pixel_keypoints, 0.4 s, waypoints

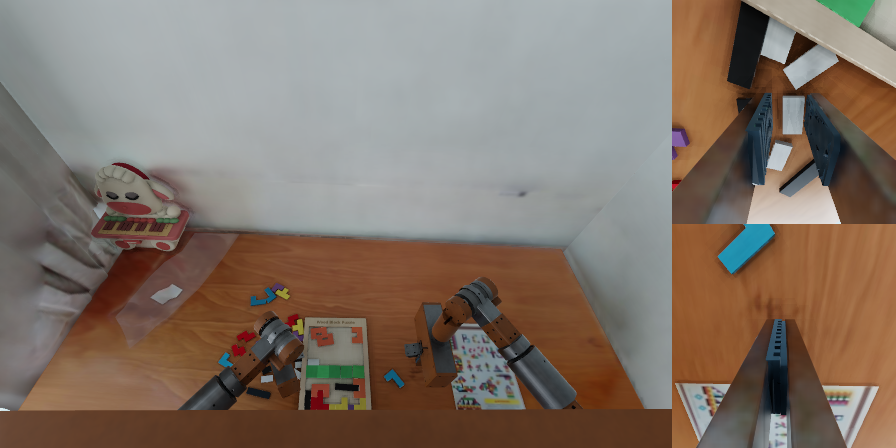R 213 342 800, -3 65 76, 0 -76 65, 0. L -131 375 817, 0 66 75, 41 69 -60, 20. Base. Camera 885, 0 -66 -75

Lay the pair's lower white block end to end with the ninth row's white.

R597677500 L444698509452731511449713505 B500500500
